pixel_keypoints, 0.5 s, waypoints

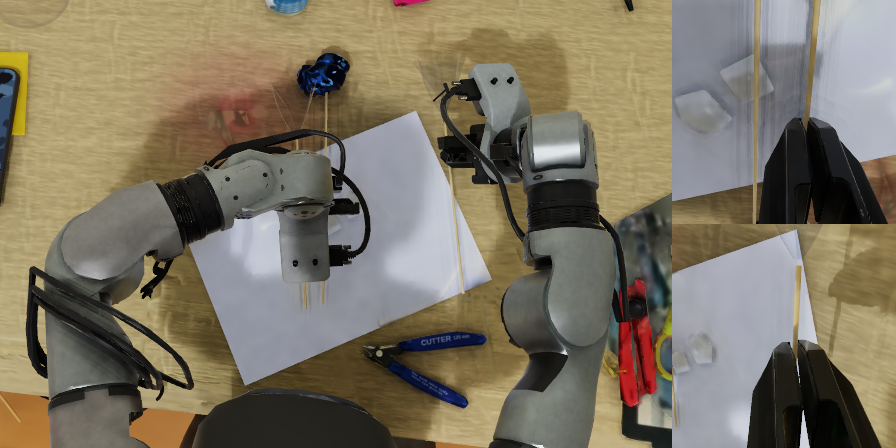R 129 -76 815, -43 -5 90, 90 -9 43, 2. L -41 -22 839, -6 10 99, -100 5 -7, 2. Camera 848, 4 -15 -99

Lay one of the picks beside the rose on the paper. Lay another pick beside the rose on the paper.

R683394501606399501619399499 L469446494460470496476469495
